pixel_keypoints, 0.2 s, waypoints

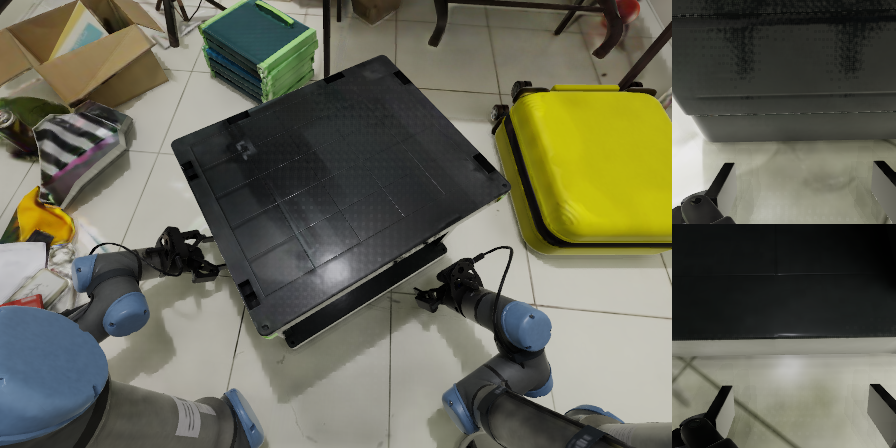R 251 156 830, -29 -9 95, 86 -46 22, 88. L -317 78 861, 65 -8 76, 51 78 -35, 87. Camera 854, 1 -42 -91

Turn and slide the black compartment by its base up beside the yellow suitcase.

R614599526 L355548523404562521390517520
